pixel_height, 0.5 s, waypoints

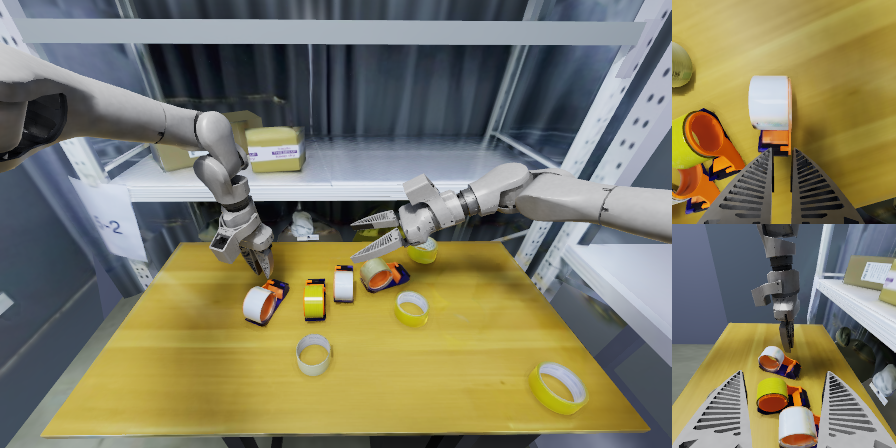R 49 406 503, -88 46 6, 5 -4 100, 104. L -199 540 537, 6 99 14, -93 1 36, 23. Base. Camera 649, 0 58 82, 100 0 0

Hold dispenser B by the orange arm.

R356242242500500499502 L260272109499501501501 B500500500
